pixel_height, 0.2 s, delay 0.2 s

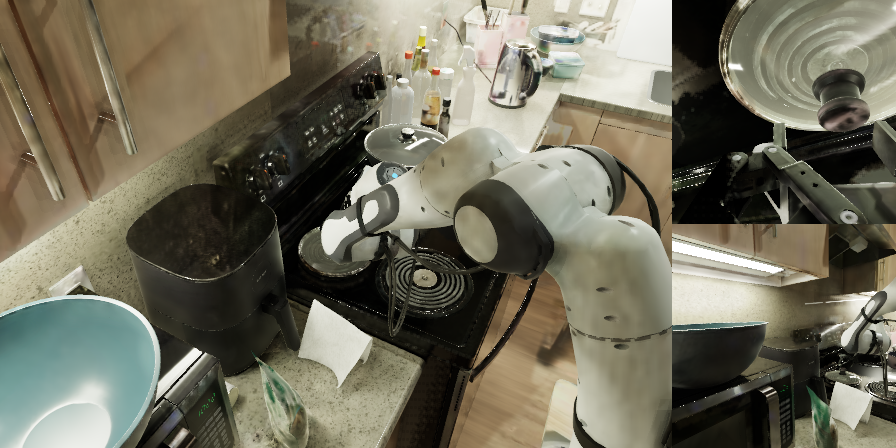R 11 789 930, -28 81 52, -88 0 -48, 67. Camera 923, 0 64 77, 100 0 0

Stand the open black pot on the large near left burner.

R379197206485500493494
